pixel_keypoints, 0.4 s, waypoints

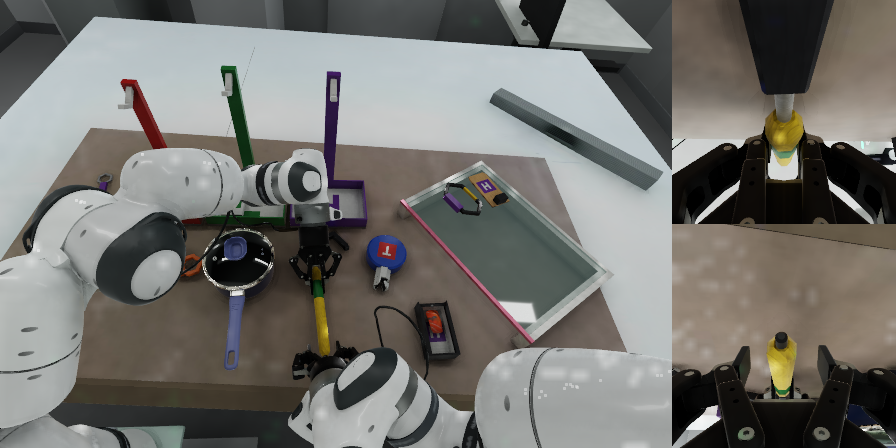R -27 276 781, -13 -9 99, -99 7 -13, 60. L -47 165 891, 7 99 9, 99 -8 11, 25. Camera 851, 5 -57 -82

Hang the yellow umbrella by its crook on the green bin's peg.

R502774421511718433477723433 L478526497486595496478596499
